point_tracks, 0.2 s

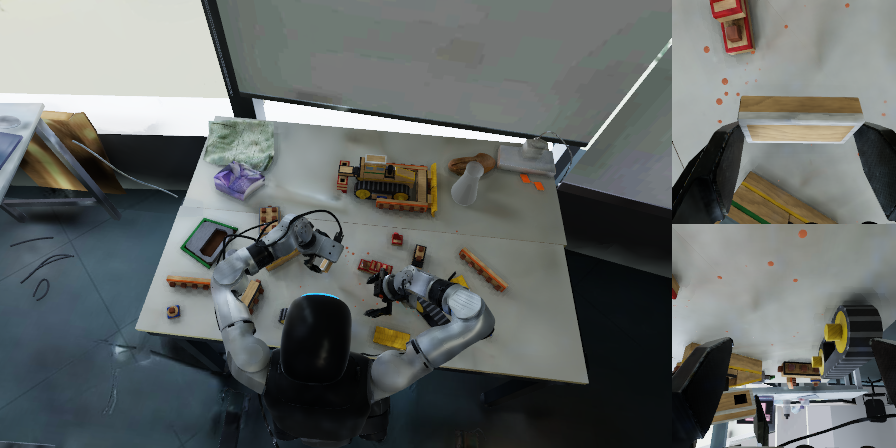R 83 195 1077, -55 37 75, -13 85 -52, 81. L -27 96 1104, 40 51 76, -47 83 -31, 63. Camera 1107, 0 -51 -86
0: (397.9, 286.4, 0.987)
1: (369.5, 280.5, 1.103)
2: (365.9, 316.7, 1.051)
10: (305.5, 237.9, 1.013)
11: (318.5, 272.9, 1.092)
12: (333.2, 246.4, 1.117)

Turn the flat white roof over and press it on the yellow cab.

0: (397.9, 286.3, 0.987)
1: (369.6, 280.2, 1.103)
2: (365.8, 316.8, 1.051)
10: (303.7, 226.5, 1.003)
11: (313.9, 253.9, 1.097)
12: (322.5, 241.3, 1.109)
